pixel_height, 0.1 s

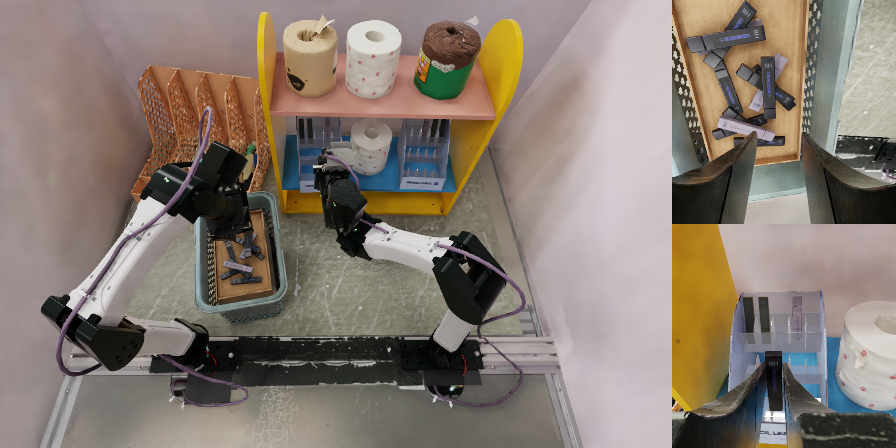R -4 666 584, -14 -14 98, 99 6 15, 12. L -186 701 391, 9 92 39, 97 -17 18, 36. Camera 951, 3 86 51, 100 -3 0

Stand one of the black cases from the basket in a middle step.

R323148300507499501488 L241232250500500500499
